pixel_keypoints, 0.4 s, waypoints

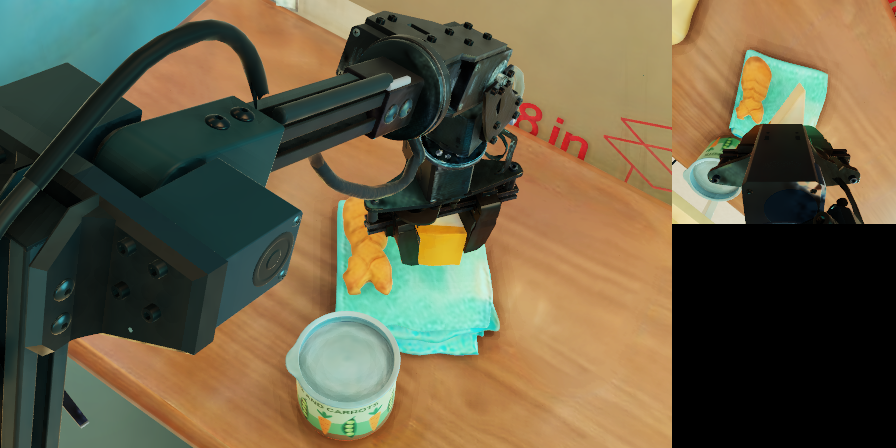R 65 8 652, -2 58 82, 96 -23 18, 33. Camera 606, 0 -56 -83

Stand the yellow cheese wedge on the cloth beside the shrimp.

R613341514580523518609512508
